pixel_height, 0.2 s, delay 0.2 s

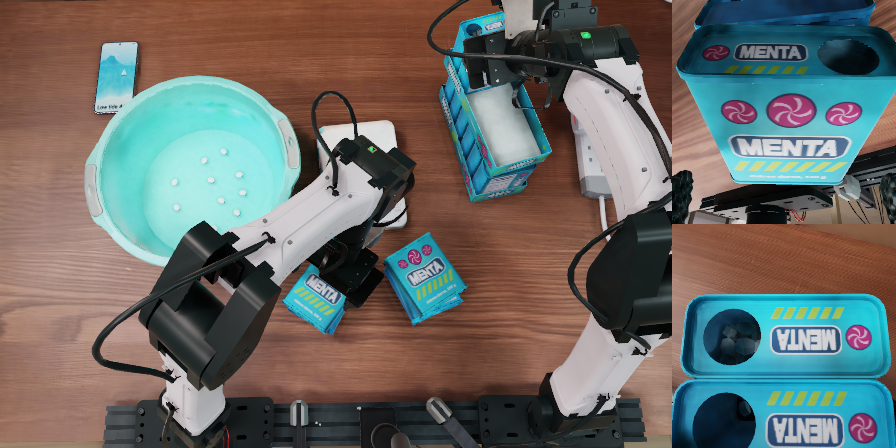R 222 718 490, -18 80 57, 96 1 28, 88. L -32 809 165, -25 91 -34, 81 0 -59, 88. Camera 903, -2 95 30, 100 2 0

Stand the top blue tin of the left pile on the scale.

R503034227501500500501 L324288070500500500501
